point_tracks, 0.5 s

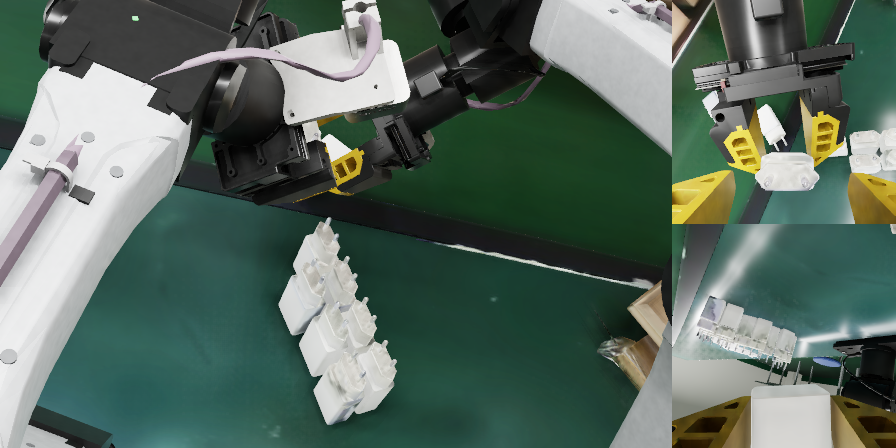R -22 -59 714, -87 42 26, 40 91 -13, 36. L -21 -72 631, 41 6 91, 24 96 -18, 55. Camera 704, 27 -55 -79
0: (439.9, 84.3, 0.682)
1: (295.6, 121.9, 0.717)
2: (322.4, 182.4, 0.710)
10: (219.1, 91.2, 0.522)
11: (319.6, 173.5, 0.624)
12: (295.5, 76.7, 0.637)

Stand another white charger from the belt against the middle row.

0: (439.9, 84.1, 0.682)
1: (304.2, 141.1, 0.715)
2: (313.8, 162.8, 0.712)
10: (220.5, 90.0, 0.526)
11: (319.8, 172.4, 0.628)
12: (294.9, 75.6, 0.642)
